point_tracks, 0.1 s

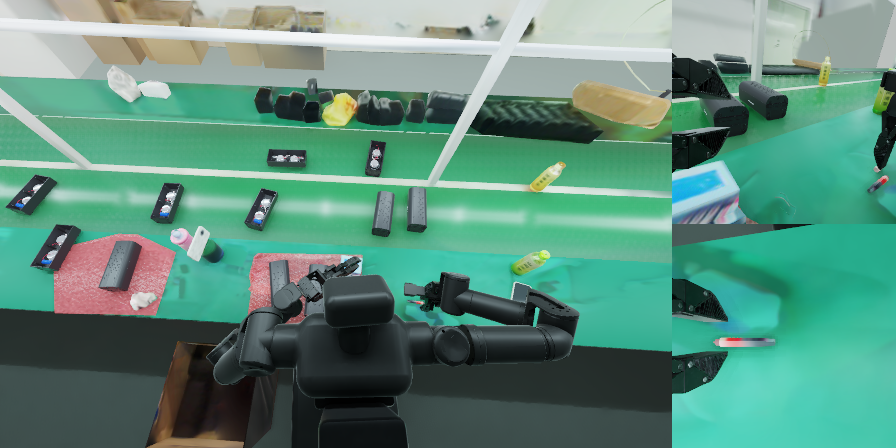R 384 342 1181, 0 47 88, 15 -87 47, 33. L 88 163 1129, 76 -32 56, -19 73 66, 33. Camera 1244, 0 -46 -89
0: (431.9, 295.2, 1.075)
1: (423.2, 307.9, 1.168)
2: (423.2, 295.6, 1.193)
10: (335.0, 274.8, 1.061)
11: (355.3, 266.6, 1.146)
12: (358.3, 258.8, 1.111)

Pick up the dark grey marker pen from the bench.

0: (431.5, 295.2, 1.079)
1: (422.8, 307.4, 1.173)
2: (422.9, 295.5, 1.197)
10: (335.0, 274.8, 1.061)
11: (355.3, 266.6, 1.146)
12: (358.3, 258.8, 1.112)
